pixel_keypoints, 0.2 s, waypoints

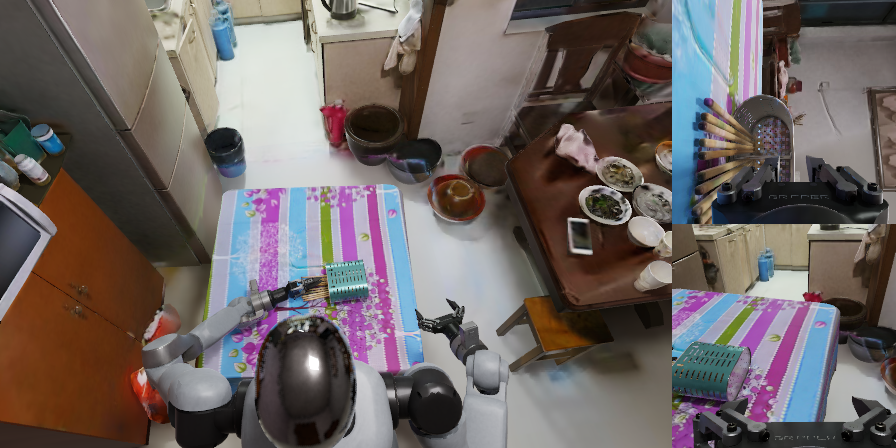R 292 247 1231, -25 -39 89, 95 -27 15, 102. L -62 201 1432, 92 -34 19, -2 -51 -86, 28. Camera 1403, -1 -52 -86

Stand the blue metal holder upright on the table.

L460597505491574508491581502
